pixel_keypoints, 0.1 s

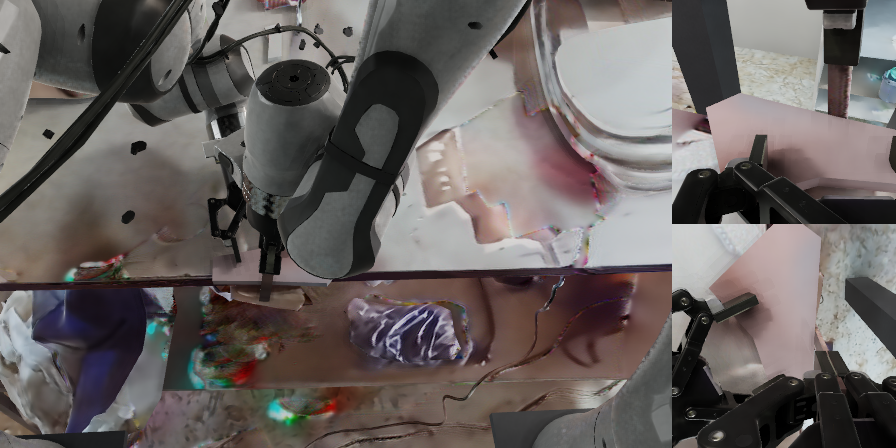R -93 50 861, -16 54 82, -3 83 -55, 5. L -102 49 932, 26 96 -10, -95 24 -18, 88. Camera 833, 3 -54 -84

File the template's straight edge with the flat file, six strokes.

R475480497464541497464559500 L415452523400576526470547528
